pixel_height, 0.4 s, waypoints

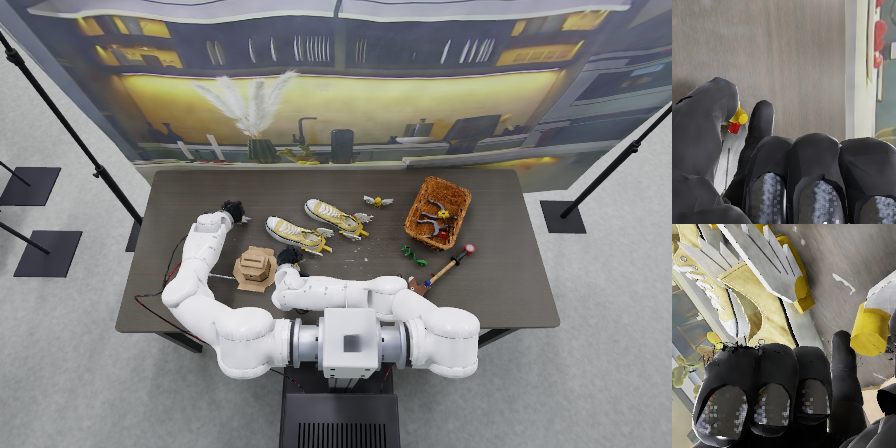R -138 1306 519, 13 99 8, 21 5 -98, 34, tips -2 -136 203, 2 -173 196, 2 -128 109, 15 -127 98, 24 -125 89. L -420 1301 728, -55 81 20, 51 13 85, 16, tips -9 147 188, -3 165 183, -18 123 105, -6 123 92, 0 126 80. Camera 1347, 1 88 47, 100 -2 0

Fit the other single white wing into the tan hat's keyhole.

R294264041500500500503t501500500i500500500l500500500 L228216039500500500484t505505496i503494496r500500500l500500500
